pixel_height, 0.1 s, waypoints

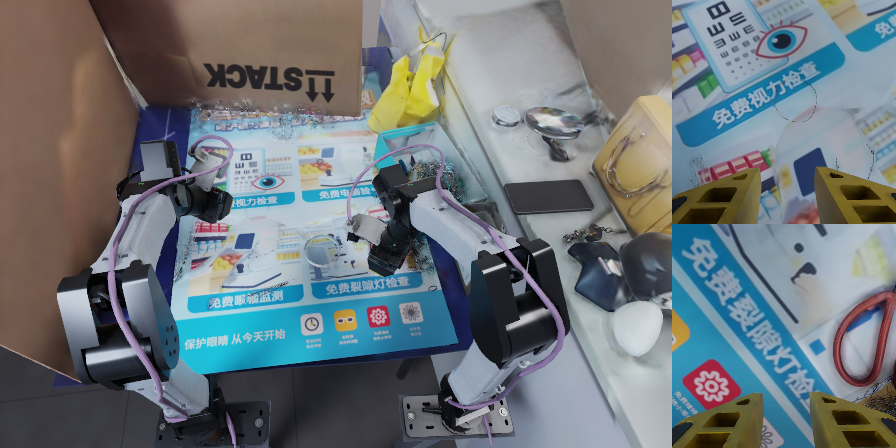R 105 754 409, -18 98 3, 45 6 89, 24. L -244 686 521, 25 76 60, 93 -1 -38, 27. Camera 837, 1 83 56, 100 -1 0

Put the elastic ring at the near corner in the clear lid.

R403264090503469492501 L219200151500500500501
